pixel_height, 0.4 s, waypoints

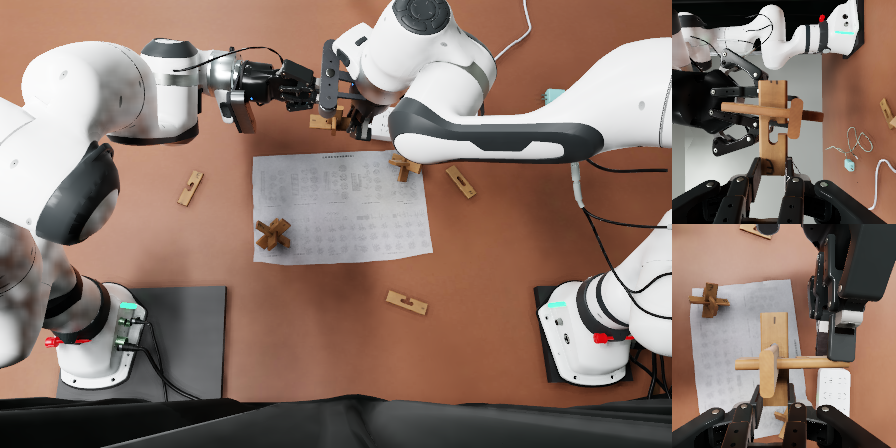R 42 803 486, -20 97 13, 5 -12 99, 27. L -3 789 542, 99 0 -15, 0 100 1, 27. Camera 1102, 1 94 33, 100 -1 0

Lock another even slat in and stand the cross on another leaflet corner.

R356122298508498500473 L330094313500500500473
